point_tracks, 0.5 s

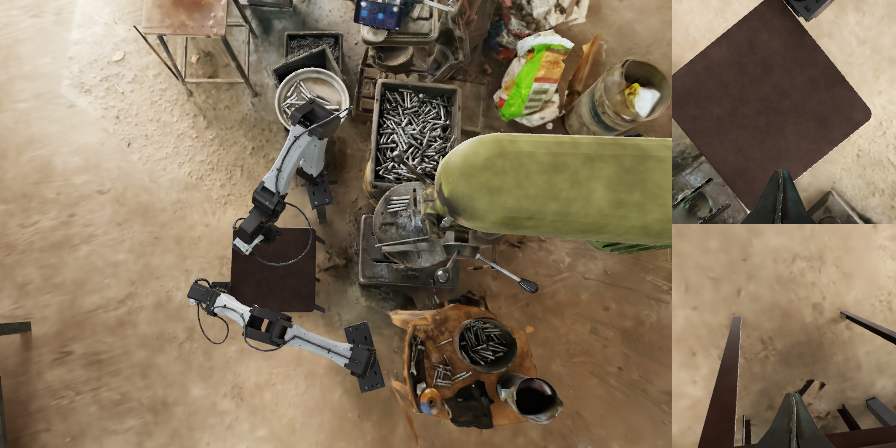R -439 266 1518, -20 4 98, 2 -100 4, 0. L -241 54 1246, -26 49 83, -78 -61 12, 0. Camera 1666, 0 -19 -98
0: (219.6, 297.3, 1.400)
1: (222.3, 295.4, 1.517)
2: (222.5, 290.2, 1.518)
10: (264.2, 222.2, 1.146)
11: (257.8, 238.9, 1.247)
12: (262.6, 242.8, 1.245)

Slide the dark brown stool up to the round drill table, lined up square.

0: (220.6, 301.9, 1.418)
1: (222.6, 301.6, 1.534)
2: (222.8, 296.4, 1.536)
